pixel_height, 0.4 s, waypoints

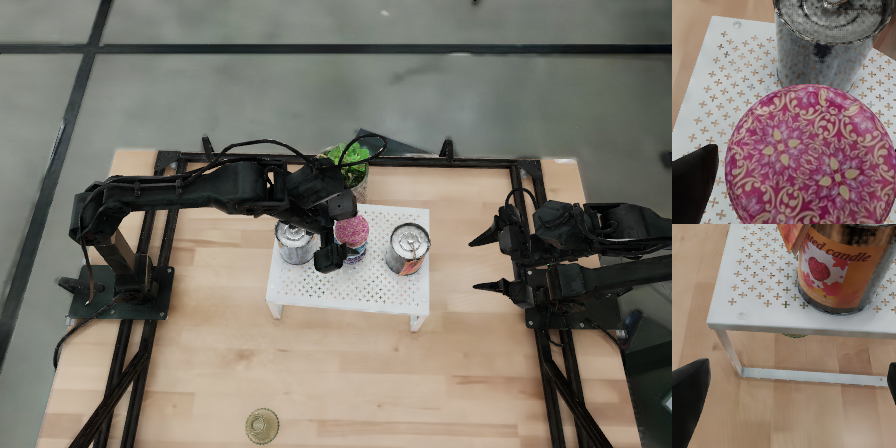R 264 803 301, -74 67 1, 3 1 100, 79. L 30 782 358, 66 75 5, 7 0 -100, 79. Camera 1041, 0 90 43, 100 0 0

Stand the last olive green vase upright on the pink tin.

R478265238500500500501 L330228294501504500501
